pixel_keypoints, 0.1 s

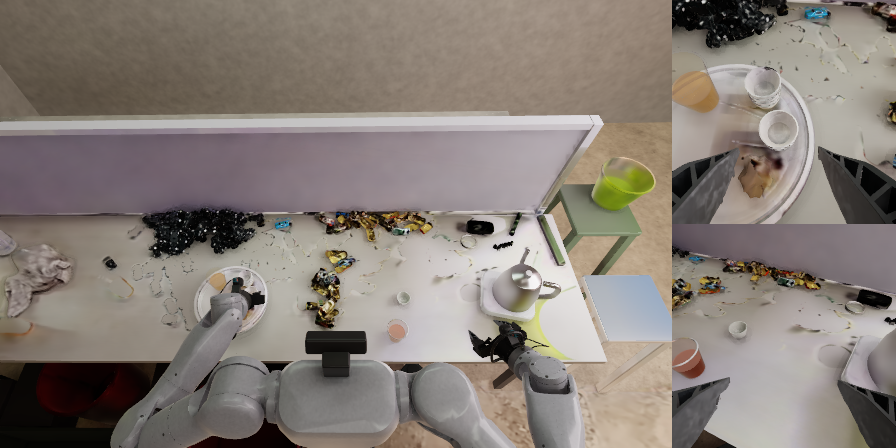R 427 300 1157, -26 -28 92, 94 -30 17, 82. L -285 234 1277, -3 0 100, 100 -7 3, 60. Camera 1333, -2 -57 -82

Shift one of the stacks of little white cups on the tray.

L405620507426608506398611506
